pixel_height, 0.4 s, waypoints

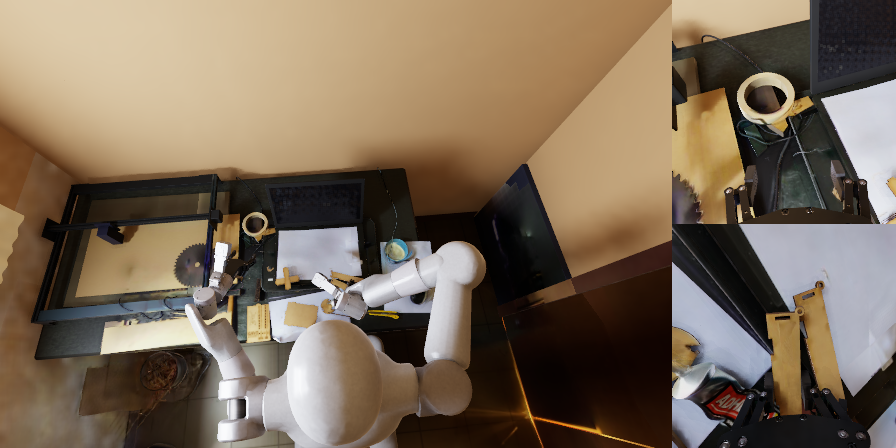R 34 1239 278, -3 91 42, 44 -36 82, 24. L -349 1120 372, 18 58 79, 98 -4 -20, 71. Camera 1268, -1 91 41, 100 1 0

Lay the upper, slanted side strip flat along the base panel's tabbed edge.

R345290054494497499494
